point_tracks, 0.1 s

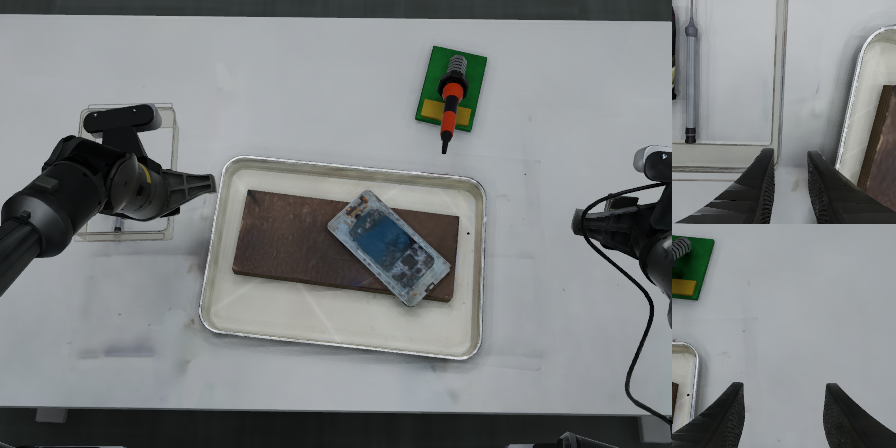R 317 -18 731, 9 -37 93, 99 13 -5, 43. L -217 -30 864, 5 8 100, 99 -14 -3, 17. Camera 904, 0 -35 -94
0: (677.7, 253.1, 0.620)
1: (606.4, 203.2, 0.733)
2: (666.8, 211.0, 0.730)
10: (128.3, 186.7, 0.744)
11: (176.3, 197.6, 0.863)
12: (146.7, 201.9, 0.864)

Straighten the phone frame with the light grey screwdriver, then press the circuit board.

0: (677.9, 253.3, 0.620)
1: (607.2, 203.3, 0.733)
2: (666.4, 211.0, 0.730)
10: (99.1, 177.4, 0.751)
11: (148.9, 184.7, 0.870)
12: (118.8, 187.0, 0.871)
